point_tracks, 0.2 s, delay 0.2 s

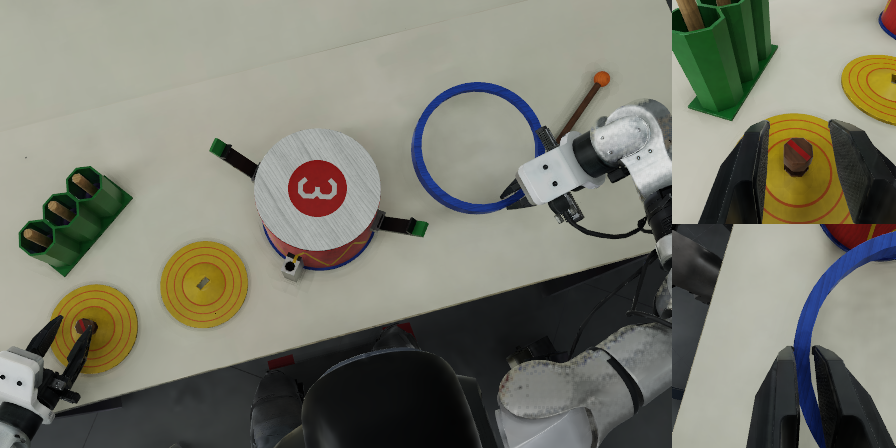R 214 -30 849, -58 39 71, -46 -88 10, 9. L -319 129 855, 31 -77 56, 94 32 -8, 33. Camera 932, 0 -22 -98
0: (598.3, 153.1, 0.764)
1: (519.7, 209.5, 0.848)
2: (507.8, 188.1, 0.851)
10: (17.0, 421.3, 0.787)
11: (93.1, 337.3, 0.853)
12: (53.1, 322.6, 0.857)

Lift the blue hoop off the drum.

0: (612.8, 189.9, 0.790)
1: (536.0, 244.0, 0.871)
2: (527.4, 230.1, 0.874)
10: (17.2, 421.2, 0.787)
11: (93.5, 337.4, 0.853)
12: (53.1, 322.5, 0.857)
